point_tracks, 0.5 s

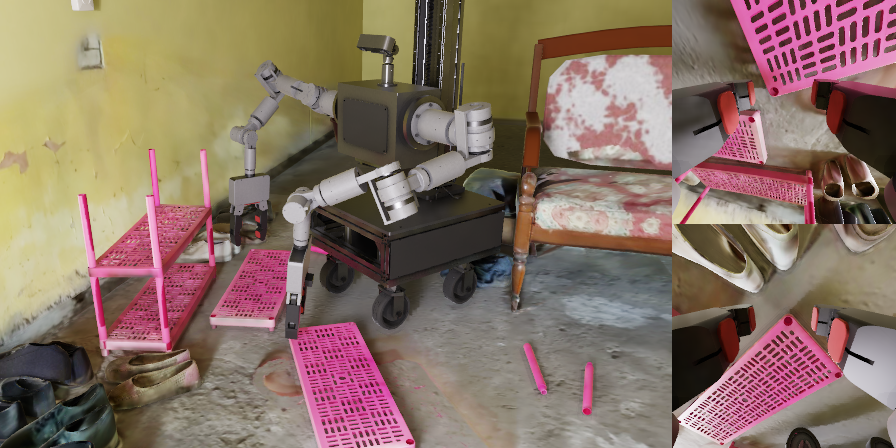R -381 66 2577, -7 93 35, 76 -18 62, 106. L -130 314 1896, -9 87 49, -16 47 -87, 106. Camera 1042, 0 -94 -34
0: (248.9, 213.3, 2.534)
1: (235.9, 242.0, 2.538)
2: (260.6, 236.3, 2.616)
10: (297.5, 291.4, 1.837)
11: (291.0, 334.3, 1.841)
12: (299.5, 310.0, 1.950)

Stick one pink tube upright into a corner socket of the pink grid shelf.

10: (331.5, 305.9, 1.704)
11: (346.6, 342.6, 1.758)
12: (315.6, 319.6, 1.816)
